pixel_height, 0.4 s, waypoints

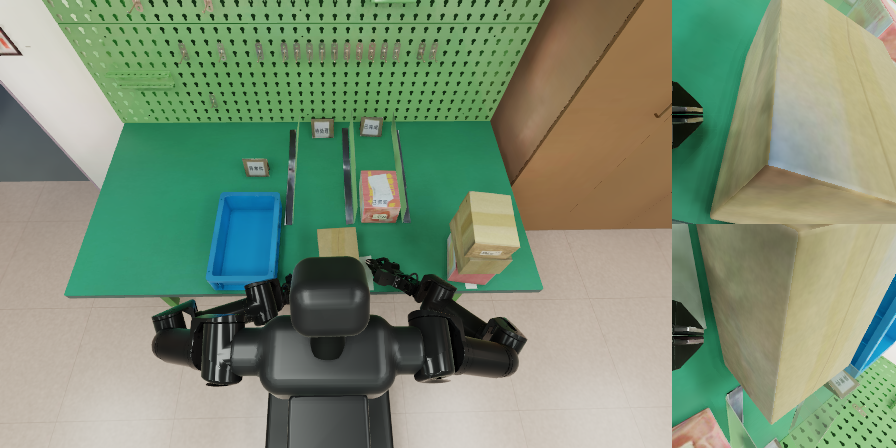R 146 1292 586, -62 45 64, 36 -56 74, 0. L -83 1305 540, 38 64 67, 39 55 -74, 0. Camera 1337, 1 86 50, 100 -1 0

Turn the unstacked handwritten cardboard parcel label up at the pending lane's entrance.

R369266036502488492500 L310274033500500500501
